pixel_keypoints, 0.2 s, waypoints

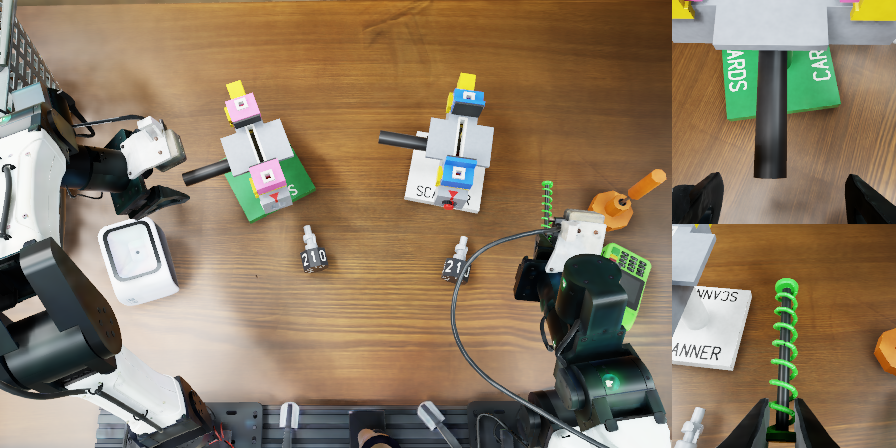R 291 24 786, 9 -61 79, 100 9 -5, 14. L -240 -68 839, 60 2 80, 35 89 -29, 61. Camera 906, -1 -30 -95

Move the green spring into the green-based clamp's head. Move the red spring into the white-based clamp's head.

R729618500701524500716526501 L262415506346464503331389504
